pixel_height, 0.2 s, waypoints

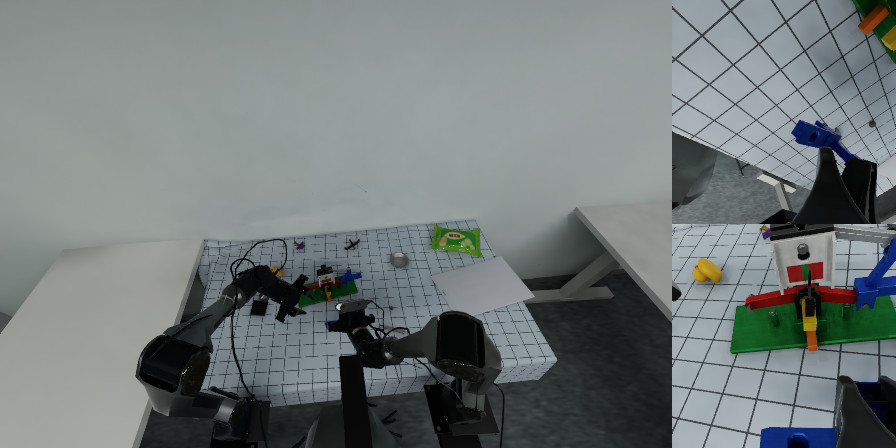R 2 835 362, -30 58 76, 95 19 23, 14. L -117 789 366, 48 87 10, 48 -36 80, 40. Camera 984, -2 75 66, 100 3 0

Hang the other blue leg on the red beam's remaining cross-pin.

R340314148500500502486 L308310178482483494501
